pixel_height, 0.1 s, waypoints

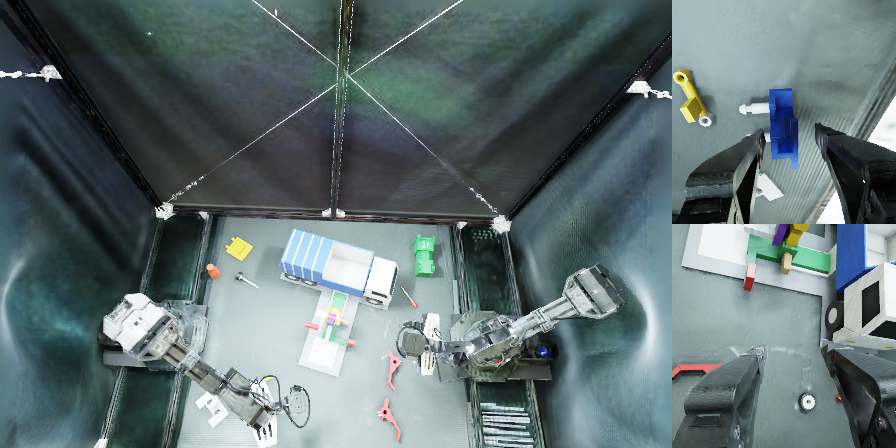R 209 1097 206, -62 71 32, 16 -29 94, 41. L -157 1198 15, 2 100 -2, 28 -2 -96, 40. Camera 1257, 3 90 44, 100 -3 0

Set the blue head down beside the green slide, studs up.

R400336160500500500499 L262414045503501502501
